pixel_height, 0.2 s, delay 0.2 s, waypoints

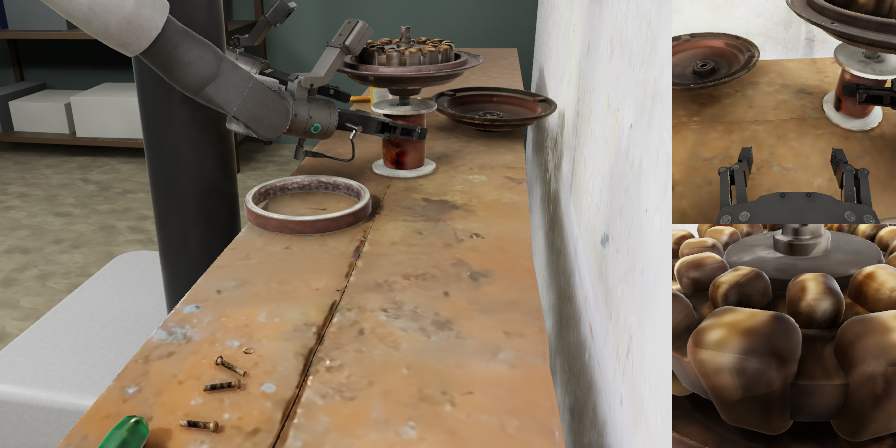R 95 267 1000, 81 27 51, 54 -1 -84, 63. L -5 258 1147, 91 28 -31, -33 1 -94, 72. Camera 330, -1 39 92, 100 3 0

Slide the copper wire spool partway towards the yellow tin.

R395125063501495500487 L337102072500500501500
